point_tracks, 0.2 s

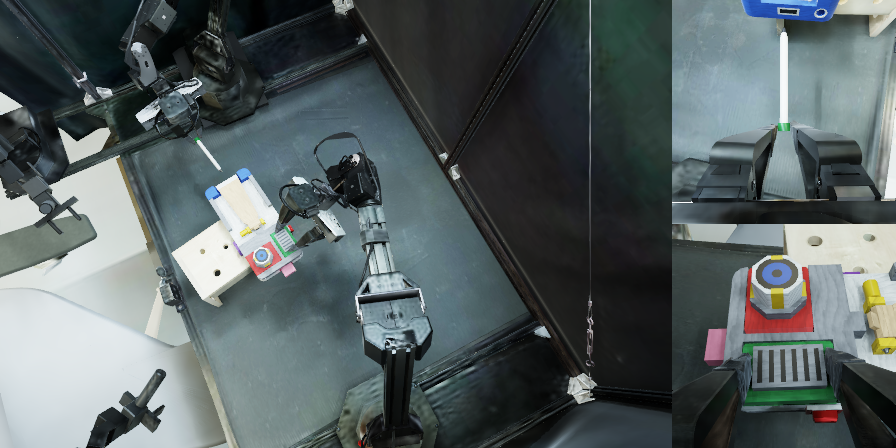R -104 30 895, -70 64 32, -58 -77 26, 43. L -322 -199 988, 30 64 71, -79 59 -19, 11. Camera 1037, 0 -30 -95
0: (326.0, 200.9, 0.856)
1: (294.2, 250.8, 0.887)
2: (277.4, 226.9, 0.903)
10: (164.5, 92.1, 0.903)
11: (189.3, 140.6, 0.985)
12: (200.8, 133.2, 0.991)

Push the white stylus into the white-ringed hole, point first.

0: (326.1, 201.0, 0.856)
1: (288.4, 242.5, 0.892)
2: (283.1, 235.0, 0.898)
10: (156.3, 94.4, 0.898)
11: (182.4, 142.0, 0.982)
12: (190.1, 137.5, 0.986)
